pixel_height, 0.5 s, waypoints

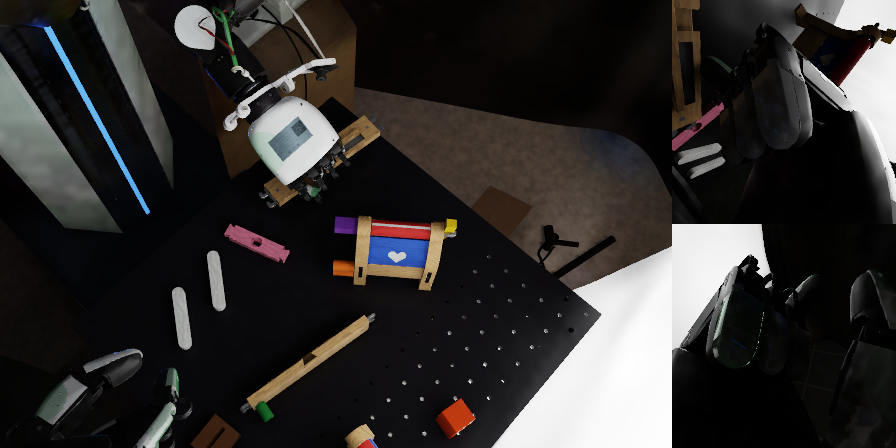R -169 644 140, 39 -18 90, -90 15 42, 22, tips 38 96 69, 39 48 74, 23 75 5, 40 72 -8, 55 70 -19. L -46 866 464, -5 100 -5, 64 -1 -77, 34, tips 17 -102 82, 17 -42 83, 14 -73 18, 31 -73 7, 48 -74 -3. Camera 913, 0 91 41, 100 0 0

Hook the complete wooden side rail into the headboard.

R159366266501498497506t500499500i500501500m500500500 L288164199469545536466t500500500i500500500m500500500r500500500
